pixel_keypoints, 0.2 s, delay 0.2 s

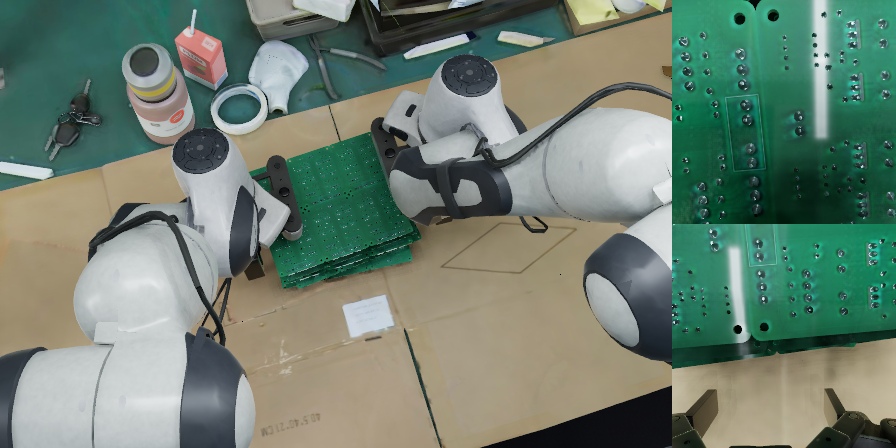R 141 -52 1347, -7 36 93, -28 -90 33, 88. L -134 32 1328, 8 35 93, 26 89 -36, 88. Camera 1266, 0 -36 -93

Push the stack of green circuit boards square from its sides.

R582405501582500499556414500 L415497493439580495417491494
